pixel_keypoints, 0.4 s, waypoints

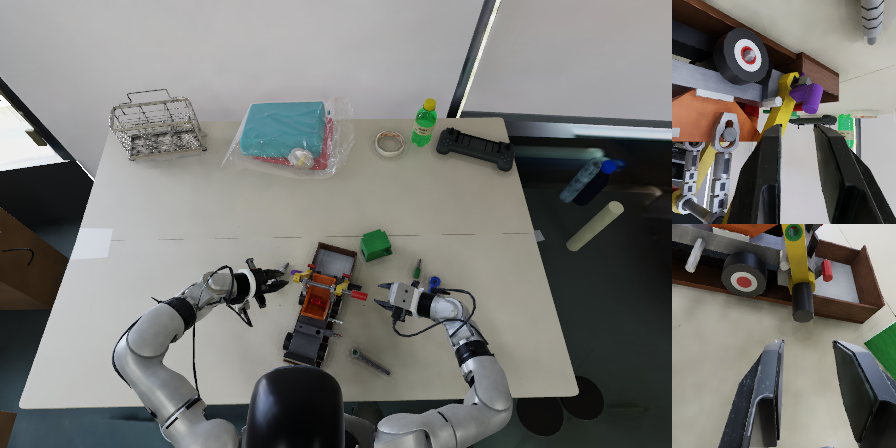R 102 159 970, -79 -11 60, 27 -94 20, 29. L -122 124 964, 70 -3 71, -49 -74 45, 20. Camera 995, 1 -48 -88

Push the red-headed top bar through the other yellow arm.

R611622416550628388555591408 L389587520445575463446585449
